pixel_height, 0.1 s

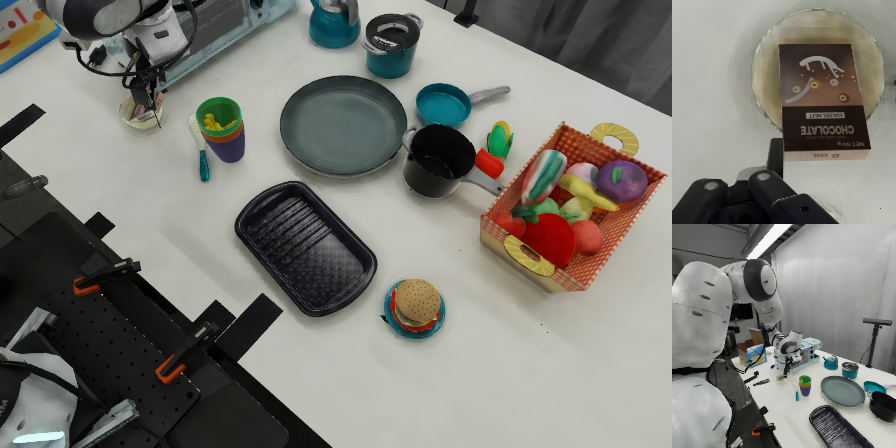R -351 612 603, -28 96 8, 12 -5 99, 66. Camera 691, -1 89 46, 100 1 0

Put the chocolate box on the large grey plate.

R153099070501494475499
